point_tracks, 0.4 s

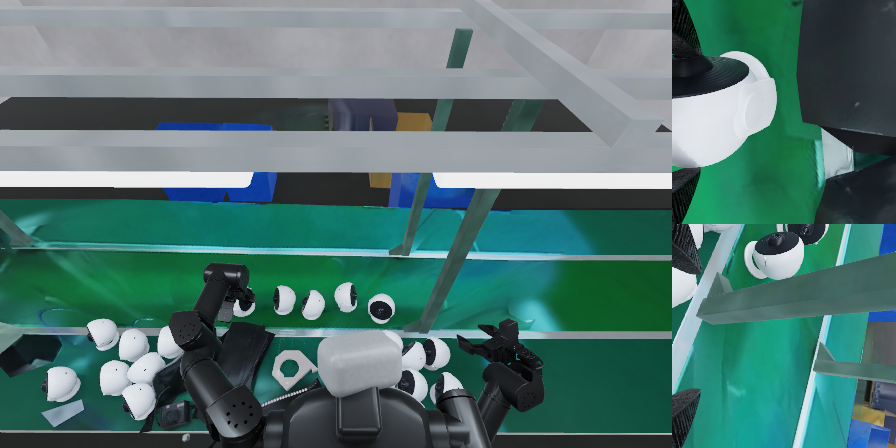R 476 386 1143, -33 -15 93, 92 -26 28, 92. L -423 329 1356, -18 46 87, -98 -18 -10, 88. Camera 1314, 1 -69 -73
0: (492.4, 346.5, 1.031)
1: (453.7, 335.3, 1.127)
2: (478.4, 324.3, 1.159)
10: (235.6, 292.3, 1.251)
11: (225.9, 298.0, 1.350)
12: (251.0, 301.8, 1.361)

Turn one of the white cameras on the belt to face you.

10: (232.4, 292.0, 1.250)
11: (231.4, 292.8, 1.367)
12: (247.1, 303.8, 1.350)
